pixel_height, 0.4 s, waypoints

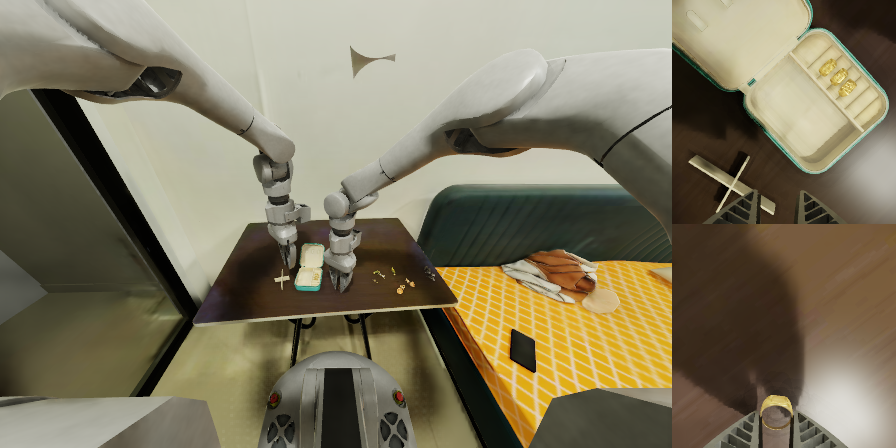R 21 546 459, 0 100 0, 81 0 -59, 16. L -159 466 493, -1 100 1, 68 1 -73, 20. Base. Camera 580, 1 52 85, 100 -1 0

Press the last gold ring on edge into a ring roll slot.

R339281061500552500494 L289263114500500500501 B500500500
